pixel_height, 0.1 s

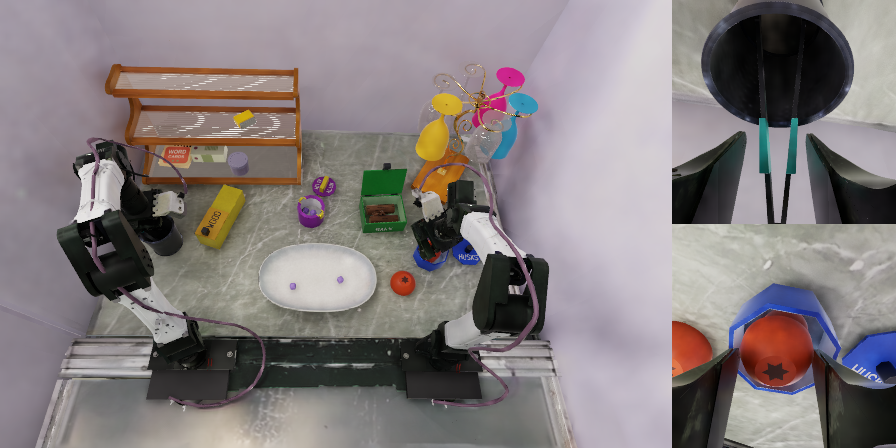R 312 920 439, -20 94 29, 86 2 52, 58. L -470 856 456, 2 100 1, 19 1 -98, 47. Camera 976, 4 87 48, 100 -5 0

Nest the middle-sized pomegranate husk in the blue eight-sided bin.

R433249055500500498487 L138225120501499500499
